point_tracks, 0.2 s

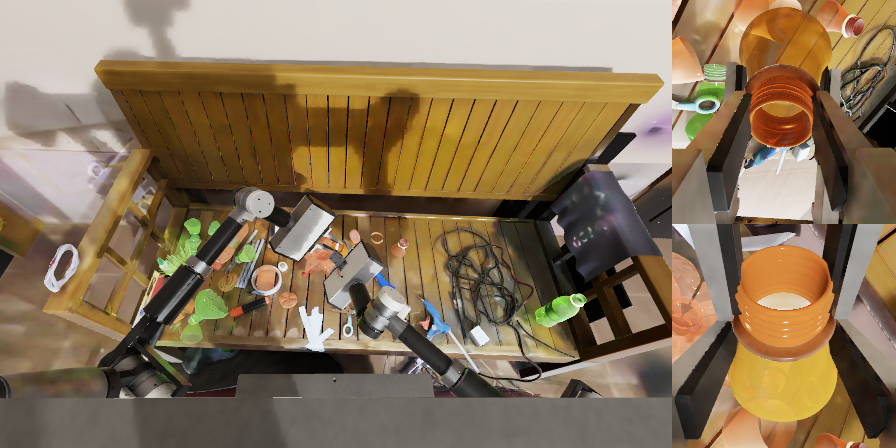R 17 69 873, -17 -43 88, 64 -73 -24, 38. L -3 57 853, 64 37 67, 63 -76 -18, 22. Base. Head 0 57. Camera 942, 0 -54 -84
0: (351.6, 274.5, 0.767)
1: (335.4, 256.8, 0.880)
2: (349.0, 241.7, 0.866)
10: (302.9, 229.2, 0.772)
11: (339.7, 239.7, 0.849)
12: (329.8, 251.4, 0.857)
base: (0.000, 0.000, 0.000)
head: (0.000, 0.998)

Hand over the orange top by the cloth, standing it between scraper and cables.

0: (351.6, 274.5, 0.767)
1: (336.2, 255.9, 0.879)
2: (348.2, 242.5, 0.867)
10: (301.7, 229.0, 0.773)
11: (335.9, 242.5, 0.852)
12: (331.2, 248.1, 0.856)
